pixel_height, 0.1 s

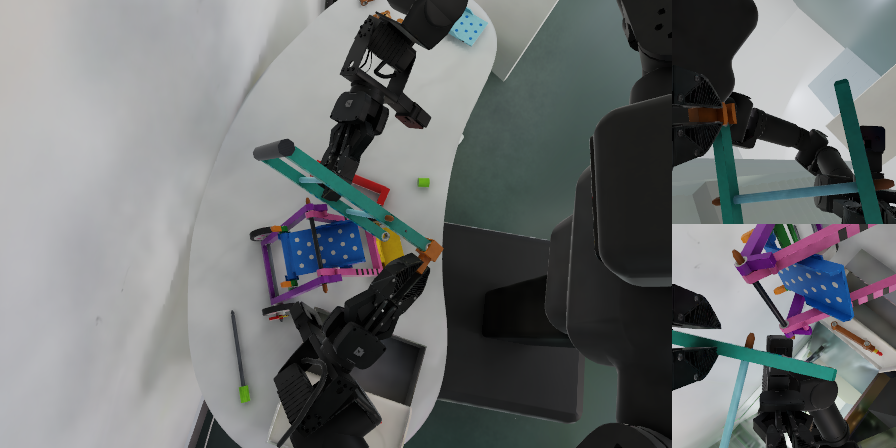R -10 653 210, -38 22 -90, 54 -73 -41, 18. L 110 611 89, 66 -20 73, -63 -67 39, 15. Camera 963, 0 97 24, 100 0 0

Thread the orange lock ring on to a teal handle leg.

R344204308498493497482 L412266356498496492485
